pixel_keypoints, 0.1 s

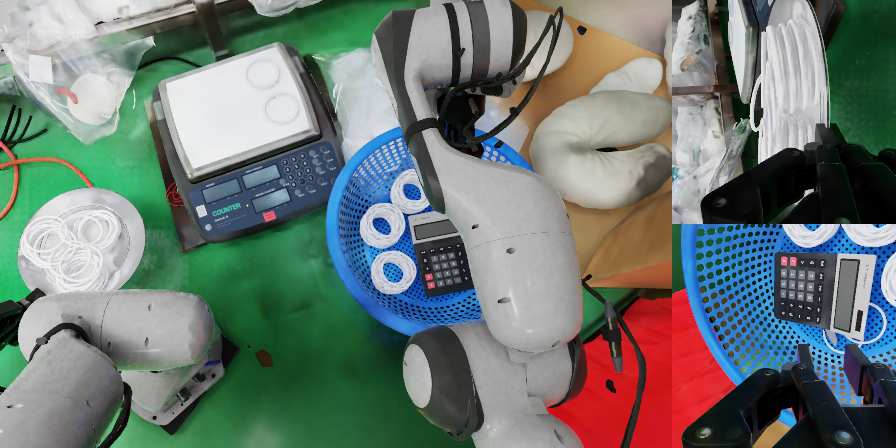R 213 -96 843, 15 71 69, -17 -67 72, 31. L -549 135 891, 52 -66 54, -17 54 82, 3. Camera 1033, 0 -31 -95

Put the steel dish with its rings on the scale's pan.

R626330501627432503618409499 L146687499205612497202606502
